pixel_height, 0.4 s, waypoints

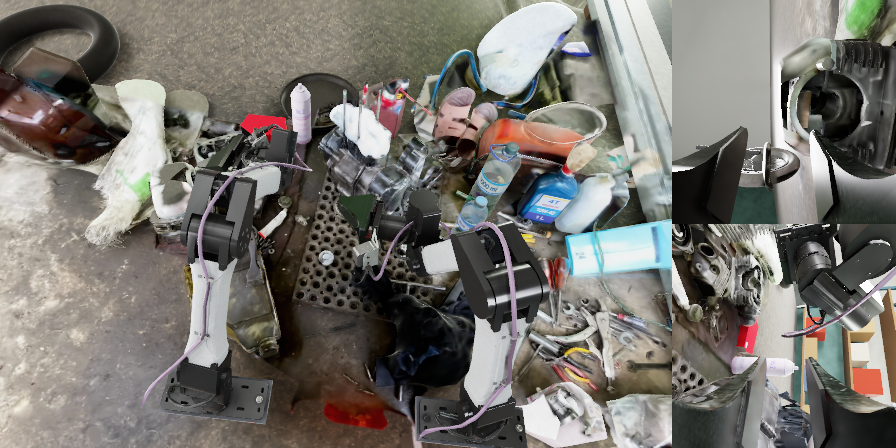R 35 768 517, -96 10 25, -7 -99 14, 32. L -281 774 620, -92 16 36, 18 98 0, 52. Camera 1012, 2 85 52, 100 -2 0

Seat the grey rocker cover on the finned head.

R344207243500500500499 L206178215494487505500
